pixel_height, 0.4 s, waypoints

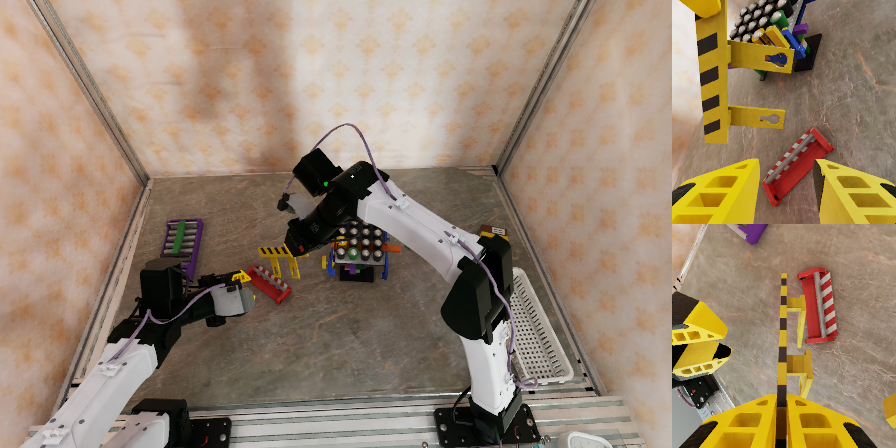R -75 618 424, -54 84 -2, 63 42 65, 5. L -176 679 365, 68 46 57, 25 58 -77, 33. Camera 833, 1 78 62, 100 -2 0

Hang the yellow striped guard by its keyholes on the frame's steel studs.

R325217261537534492495 L247289154500500500501
